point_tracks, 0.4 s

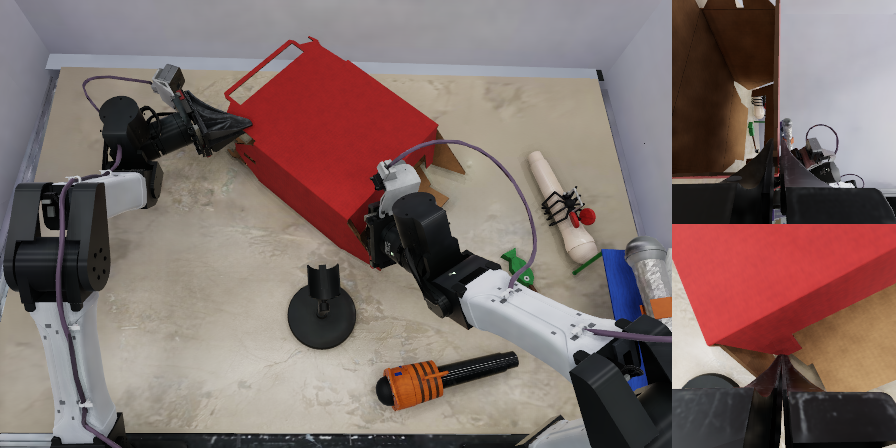R 50 18 862, -46 -38 80, 88 -27 38, 0. L -158 -172 877, 87 -43 23, 3 -42 -91, 2. Camera 862, 3 -41 -91
0: (407.4, 266.6, 0.765)
1: (360.8, 236.4, 0.858)
2: (371.1, 233.1, 0.865)
10: (176.3, 150.8, 0.850)
11: (242.1, 118.6, 0.867)
12: (243.8, 126.5, 0.887)

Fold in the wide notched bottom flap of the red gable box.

0: (402.2, 258.4, 0.766)
1: (355.0, 227.1, 0.855)
2: (365.3, 223.7, 0.863)
10: (176.3, 150.8, 0.850)
11: (242.2, 119.1, 0.868)
12: (243.7, 126.1, 0.886)
